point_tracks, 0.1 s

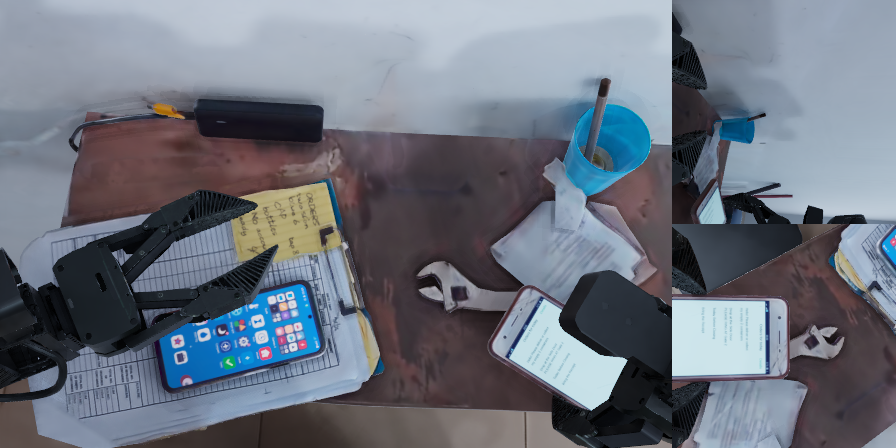R 226 129 717, -22 7 97, 54 -82 18, 77. L -64 5 649, 89 -41 20, 45 85 -28, 40. Camera 775, 0 -32 -95
0: (656.8, 378.6, 0.600)
1: (551.4, 406.7, 0.709)
2: (601.2, 318.2, 0.726)
10: (126.7, 290.5, 0.624)
11: (275.5, 260.6, 0.641)
12: (245.5, 200.7, 0.657)

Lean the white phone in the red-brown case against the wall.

0: (647.0, 363.8, 0.592)
1: (544.1, 348.5, 0.705)
2: (582.3, 302.8, 0.709)
10: (126.5, 290.6, 0.624)
11: (275.3, 260.8, 0.641)
12: (245.3, 200.9, 0.657)
